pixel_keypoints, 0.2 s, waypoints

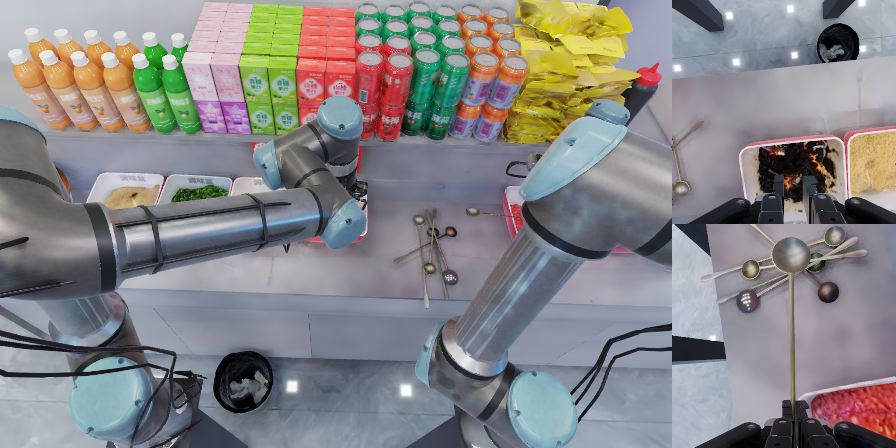R 503 -17 1064, -17 68 71, 21 -68 70, 5. L 0 -53 964, -3 40 92, -99 -14 3, 19. Camera 1052, 3 -56 -83

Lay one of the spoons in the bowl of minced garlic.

R731441498705496500704489495 L511433516499471514518474513
